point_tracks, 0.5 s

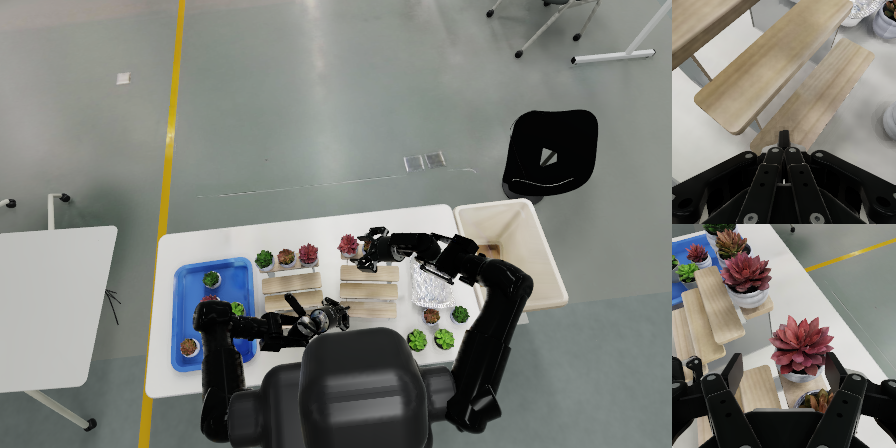R 62 80 1158, -69 6 72, 32 -86 39, 75. L 36 293 1276, 52 -2 85, 60 73 -34, 0. Camera 1356, -1 -41 -91
0: (386.0, 249.1, 1.071)
1: (351.2, 263.3, 1.140)
2: (360.4, 236.4, 1.176)
10: (327.6, 317.4, 1.174)
11: (348.1, 311.4, 1.273)
12: (344.6, 306.8, 1.280)

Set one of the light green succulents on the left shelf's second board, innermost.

0: (382.1, 278.1, 1.053)
1: (349.6, 277.6, 1.133)
2: (351.7, 271.7, 1.140)
10: (304.3, 322.4, 1.126)
11: (328.4, 315.4, 1.223)
12: (324.9, 310.5, 1.230)
